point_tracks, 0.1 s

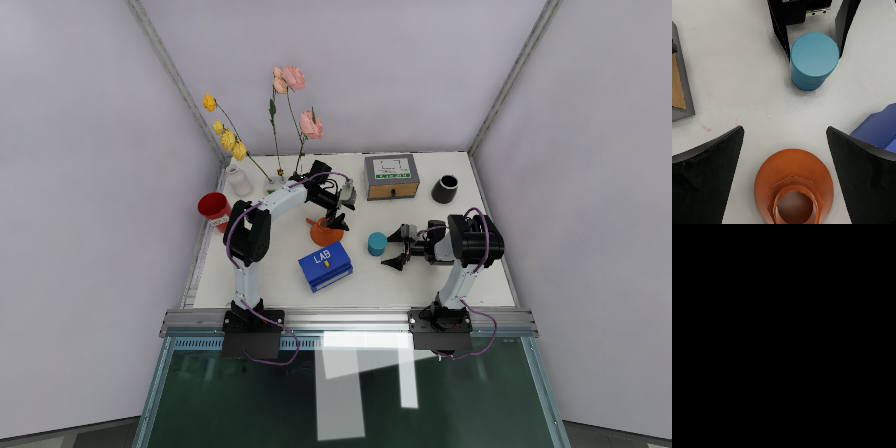R 181 100 1016, -98 -4 19, -14 84 -53, 87. L 50 -23 978, 86 40 32, -23 85 -47, 87. Camera 962, -3 -50 -87
0: (418.3, 252.9, 0.994)
1: (385.3, 238.5, 1.044)
2: (384.1, 264.1, 0.988)
10: (320.5, 203.2, 0.940)
11: (346.8, 230.4, 0.953)
12: (352.9, 205.3, 1.003)

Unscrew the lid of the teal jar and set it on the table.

0: (411.4, 250.0, 1.008)
1: (380.1, 234.4, 1.061)
2: (377.1, 259.6, 1.008)
10: (320.5, 202.5, 0.936)
11: (347.2, 229.8, 0.945)
12: (353.6, 204.5, 0.996)
